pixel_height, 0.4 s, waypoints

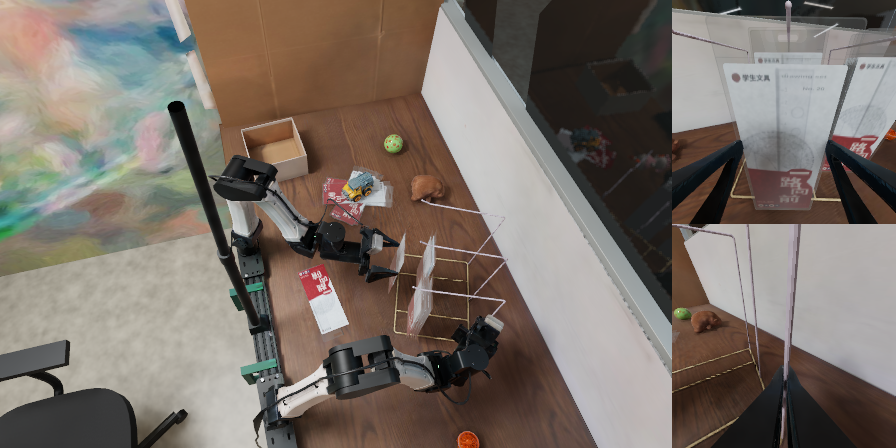R 384 1092 388, 60 16 78, 79 1 -61, 3. L 153 1046 538, 99 9 -12, -12 0 -99, 82. Camera 1240, 0 85 52, 100 0 0

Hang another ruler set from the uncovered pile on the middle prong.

R488320149500500500497 L398255220499501493489
